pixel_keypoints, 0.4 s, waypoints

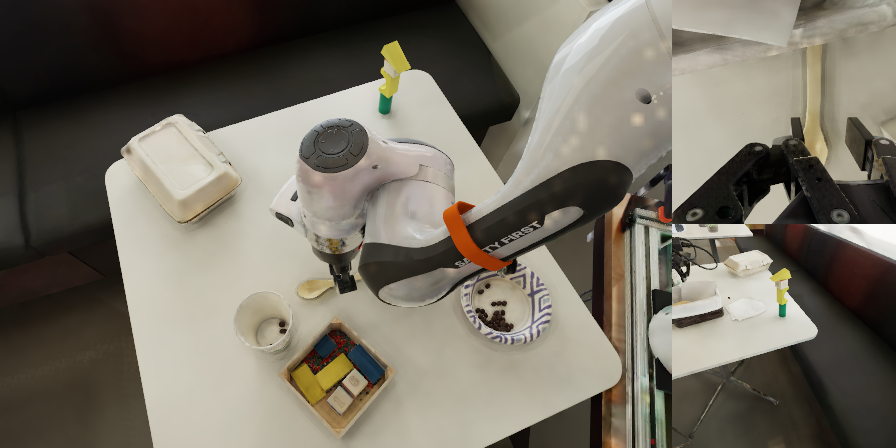R 2 79 731, 1 46 89, 26 86 -45, 37. Camera 755, -1 -45 -89

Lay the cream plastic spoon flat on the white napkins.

R499548569496564559505608562
